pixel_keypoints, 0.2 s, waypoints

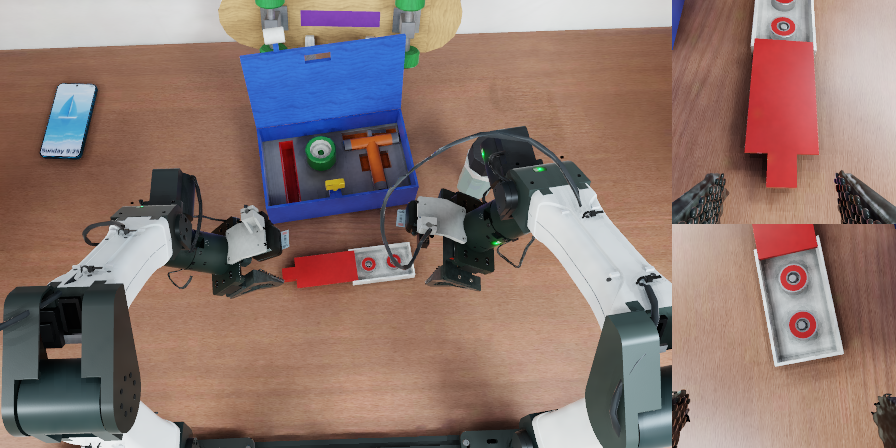R 146 41 833, -50 33 80, 8 -90 43, 88. L -97 62 864, 75 20 63, 14 89 -44, 54. Camera 891, -1 -37 -93

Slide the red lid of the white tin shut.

R643486517589583512578479505 L365551508441599500437526496
